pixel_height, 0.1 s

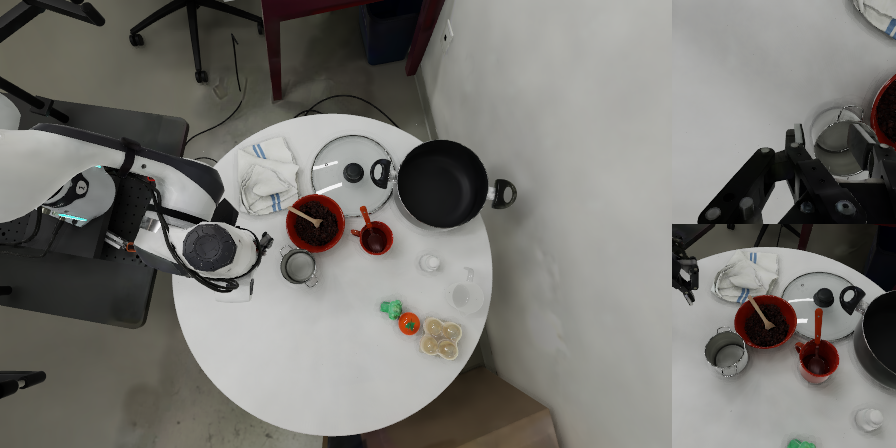R -198 843 35, -4 100 0, 71 3 70, 40. Camera 1026, -1 99 14, 100 1 0

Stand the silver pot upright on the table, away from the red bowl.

R276276128500518496500
